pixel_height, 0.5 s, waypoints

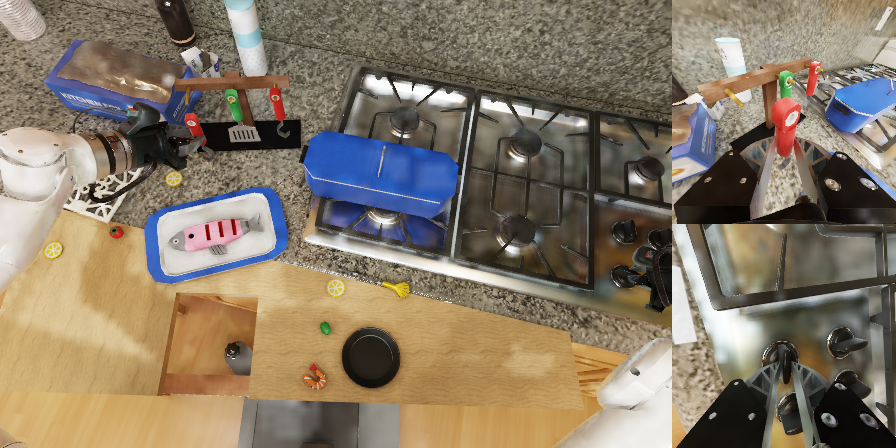R 607 808 236, 1 96 27, 43 -25 87, 15. L -279 689 487, 58 57 59, 74 -6 -67, 20. Camera 849, 0 92 40, 100 0 0

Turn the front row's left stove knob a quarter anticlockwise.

R638274042501475498521 L190127151500499499489
